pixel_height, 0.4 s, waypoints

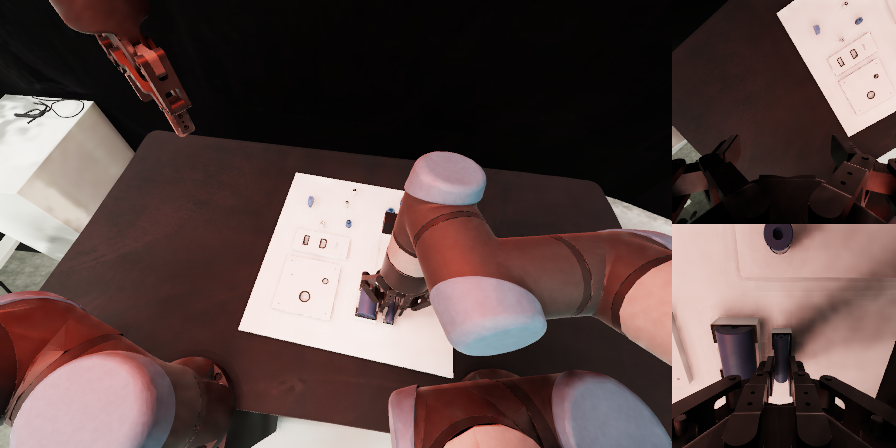R 110 508 136, -4 98 -21, 98 0 -20, 13. L -214 239 314, -1 100 2, 71 2 -70, 85. Camera 548, 2 85 52, 100 -2 0

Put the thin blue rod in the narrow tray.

R392308041500500500513
